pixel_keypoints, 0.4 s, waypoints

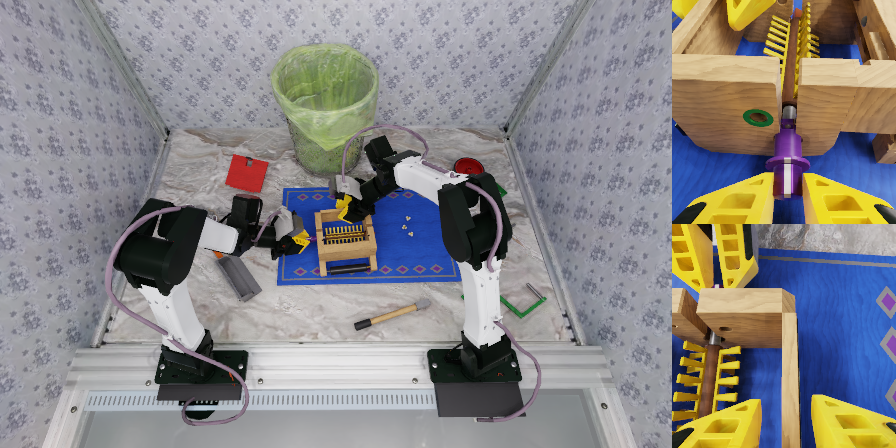R 15 -36 926, -71 43 56, -11 -85 51, 25. L -83 42 923, 88 9 47, 18 85 -50, 13. Camera 853, -1 -50 -87

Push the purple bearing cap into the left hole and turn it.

R540449505507490508505473503 L426519500470528503468518496
